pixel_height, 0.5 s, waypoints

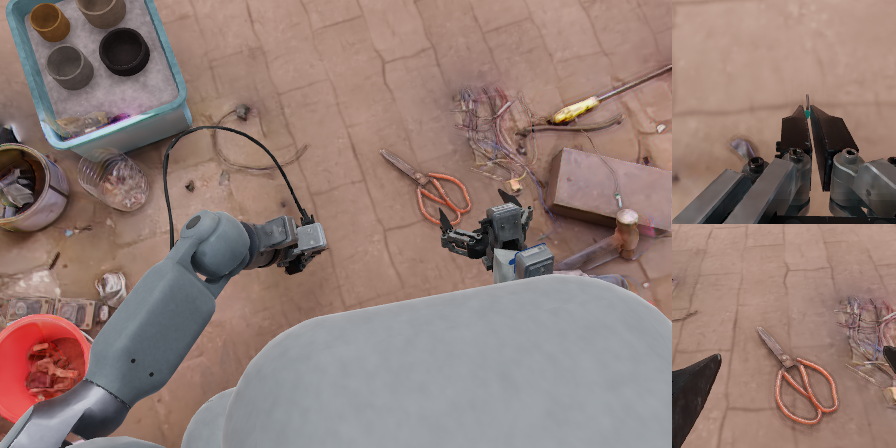R 215 957 249, -24 58 78, 95 -1 30, 101. L -28 1124 197, 50 85 13, 25 0 -97, 5. Camera 1189, 0 98 21, 100 0 0

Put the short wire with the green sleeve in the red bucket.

L231281157498446506495
